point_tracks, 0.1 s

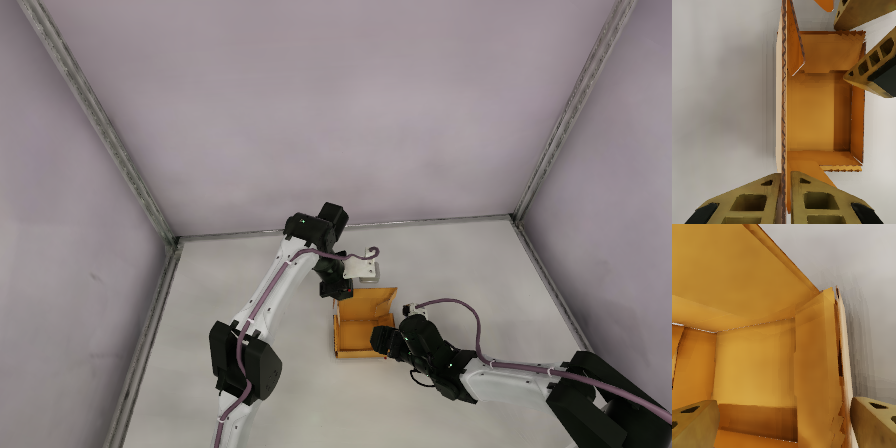R 129 275 857, -39 -2 92, 88 29 37, 64. L 28 159 820, 40 62 68, 3 73 -68, 1. Camera 884, -3 -68 -73
0: (418.4, 354.3, 0.746)
1: (374.5, 333.6, 0.841)
2: (402.7, 339.5, 0.873)
10: (326.6, 264.2, 0.739)
11: (348.1, 295.9, 0.813)
12: (347.6, 288.2, 0.827)

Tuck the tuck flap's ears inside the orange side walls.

0: (416.9, 358.8, 0.754)
1: (375.3, 339.7, 0.854)
2: (404.4, 345.3, 0.880)
10: (326.6, 264.2, 0.739)
11: (348.0, 295.7, 0.813)
12: (347.6, 288.4, 0.827)
